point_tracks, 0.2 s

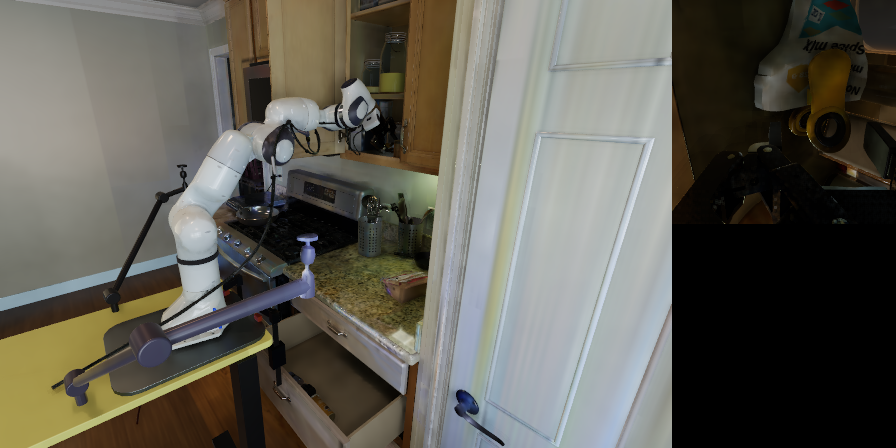R 241 -349 1478, 57 52 64, 57 -81 15, 63. Camera 725, 0 -94 -34
0: (377.7, 124.9, 1.401)
1: (385.9, 151.6, 1.472)
2: (396.2, 137.0, 1.484)

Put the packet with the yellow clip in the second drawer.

0: (379.6, 126.0, 1.410)
1: (388.0, 152.2, 1.481)
2: (397.7, 137.7, 1.494)
